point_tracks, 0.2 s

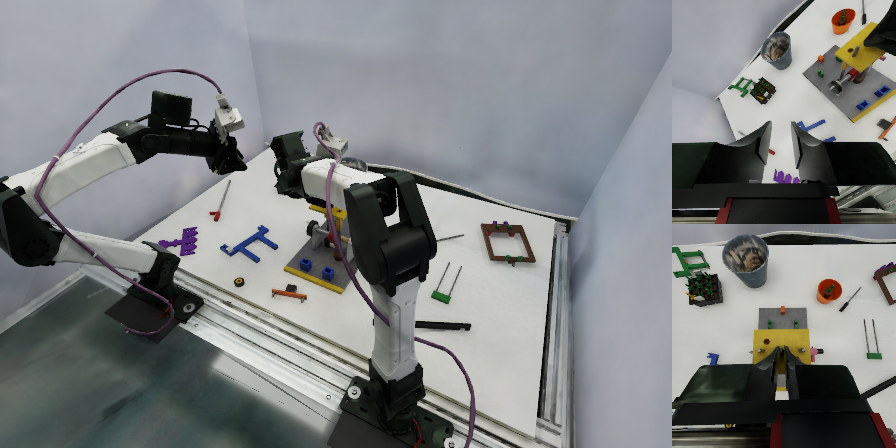R -9 -65 866, 41 -11 90, 88 30 -37, 7. L -239 -161 875, 73 -4 68, 43 80 -42, 32. Camera 692, -1 -77 -63
0: (309.2, 200.1, 0.757)
1: (327.7, 196.3, 0.871)
2: (337.3, 199.2, 0.861)
10: (192.6, 155.2, 0.793)
11: (244.2, 167.5, 0.864)
12: (237.7, 152.5, 0.886)

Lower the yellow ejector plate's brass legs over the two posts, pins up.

0: (309.1, 202.3, 0.761)
1: (329.0, 198.8, 0.873)
2: (336.0, 200.9, 0.866)
10: (192.7, 155.3, 0.793)
11: (244.3, 167.7, 0.863)
12: (237.7, 152.4, 0.886)
